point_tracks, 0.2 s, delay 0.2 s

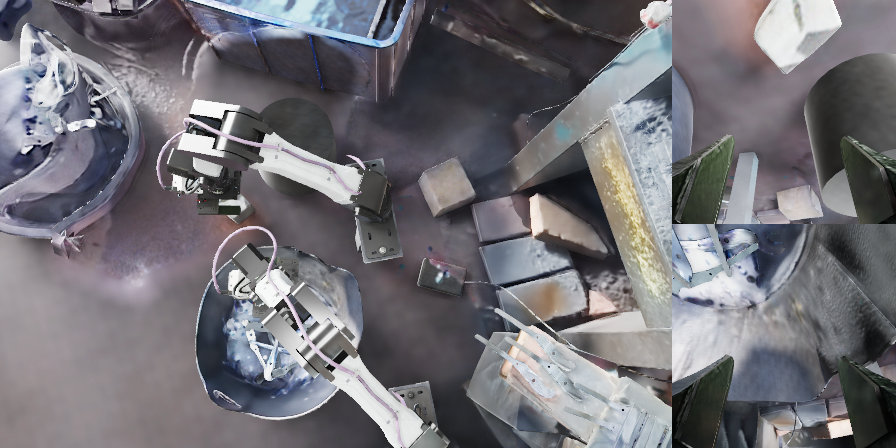R -105 157 1345, -5 15 99, 3 -99 15, 86. L -252 -78 1402, -12 19 97, -1 -98 19, 87. Camera 1571, 0 -19 -98
0: (290.6, 287.1, 1.227)
1: (291.3, 311.5, 1.337)
2: (293.2, 267.2, 1.353)
10: (233.2, 180.1, 1.285)
11: (236.3, 172.2, 1.412)
12: (235.3, 213.6, 1.392)

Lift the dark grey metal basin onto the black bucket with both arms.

0: (286.0, 315.4, 1.212)
1: (291.2, 336.4, 1.325)
2: (293.2, 291.1, 1.338)
10: (235.7, 190.0, 1.270)
11: (233.5, 180.2, 1.395)
12: (234.2, 222.4, 1.377)
